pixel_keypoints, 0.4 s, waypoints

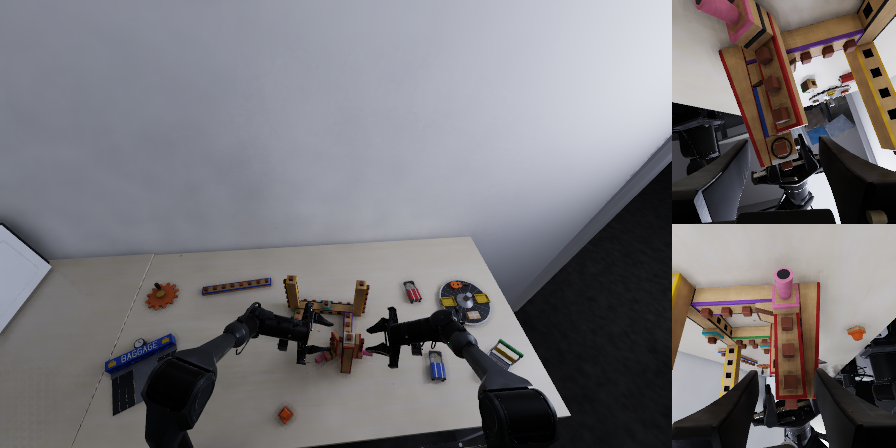R 103 335 821, -77 37 52, -12 72 -69, 47. L -27 329 827, 85 34 40, 10 -86 51, 61. Camera 971, 2 -69 -72

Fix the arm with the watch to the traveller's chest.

R603654552574639578565670579 L428660404470659418460695448
